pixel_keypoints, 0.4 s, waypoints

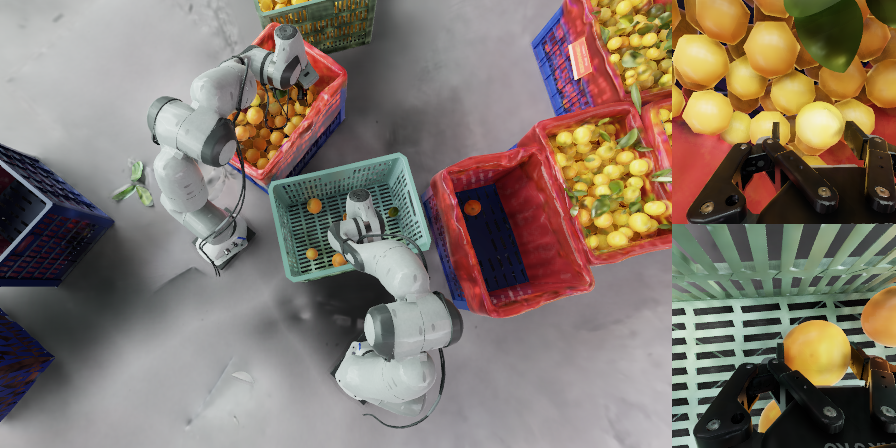R 92 97 1326, 5 56 83, -98 17 -5, 64. L -120 -509 1311, 8 19 98, 4 -98 19, 68. Camera 1350, 0 -18 -98

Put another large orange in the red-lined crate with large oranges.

R534485377538510389525513389 L461258402468273413466310410
